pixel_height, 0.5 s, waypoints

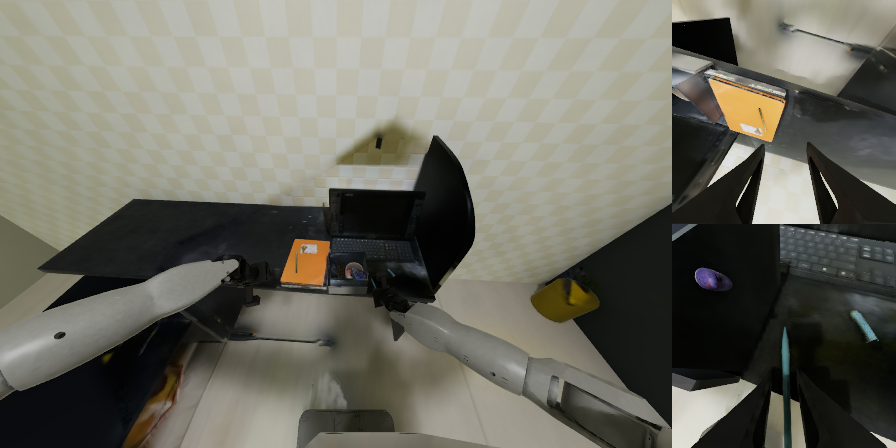R 193 829 413, -19 69 70, 97 0 26, 29. L -274 649 377, 13 90 41, -97 20 -13, 49. Base. Camera 844, 0 70 72, 100 0 0

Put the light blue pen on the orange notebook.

R377290014500501500471 L264277195500500500501
